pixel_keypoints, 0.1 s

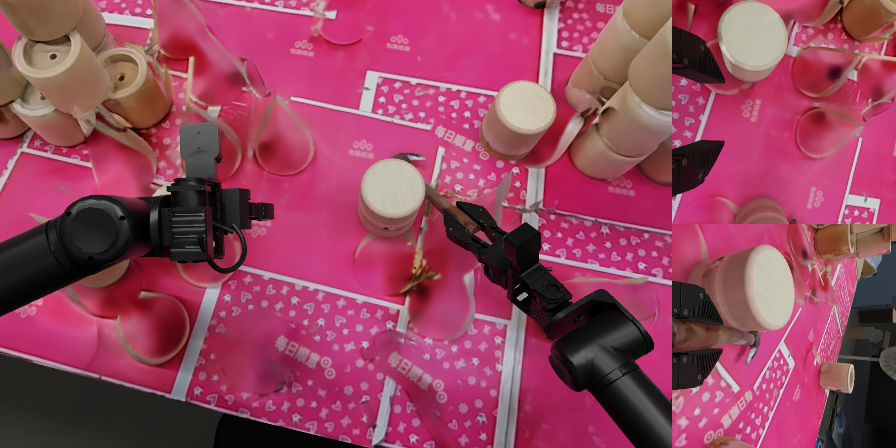R 229 -20 961, -46 -56 69, 84 -51 15, 25. L -159 -17 823, -2 1 100, 100 -4 2, 62. Camera 1021, 0 -31 -95

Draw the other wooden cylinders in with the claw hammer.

R655557500608505502617497498 L389481500427484500380486500
